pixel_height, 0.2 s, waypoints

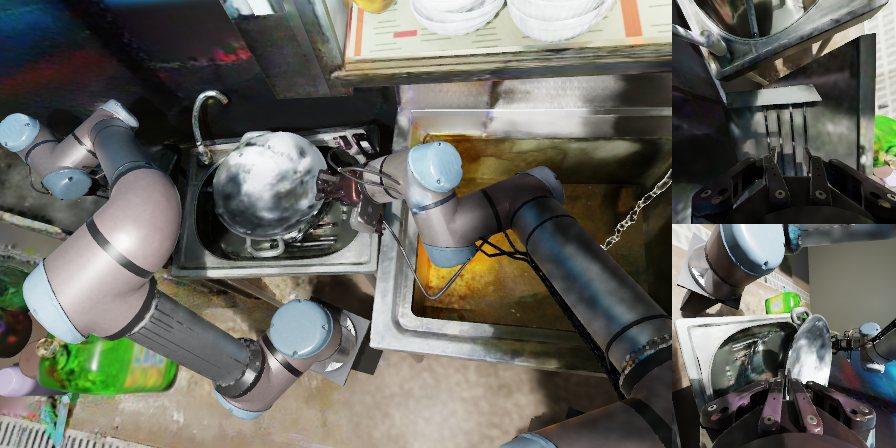R -217 828 377, -75 63 20, -61 -77 16, 6. L -822 943 531, -11 98 14, -41 9 -91, 45. Camera 1023, -21 91 35, 97 22 0

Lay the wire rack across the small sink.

R328195196500501500494 L109178074498496504501
